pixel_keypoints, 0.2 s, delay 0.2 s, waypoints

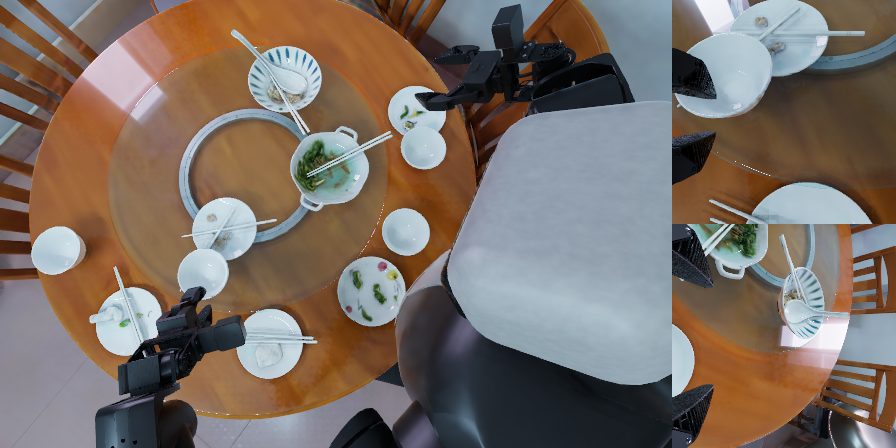R 193 -327 708, -70 -29 65, 48 -86 14, 92. L -302 176 727, -8 -19 98, 21 96 21, 32. Camera 855, 0 -18 -98

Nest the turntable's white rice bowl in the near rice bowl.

L354647524373615516372604525
